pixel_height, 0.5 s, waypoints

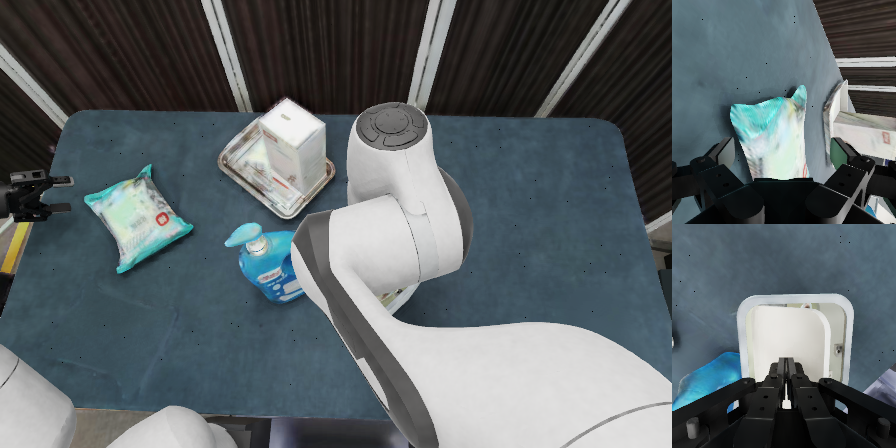R 59 663 234, 3 100 -3, 65 -4 -76, 1. L -589 810 411, 74 56 37, 49 -83 26, 85. Camera 892, -1 92 39, 100 1 0

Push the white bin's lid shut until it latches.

R396279196504499503499 L069195082500500500499
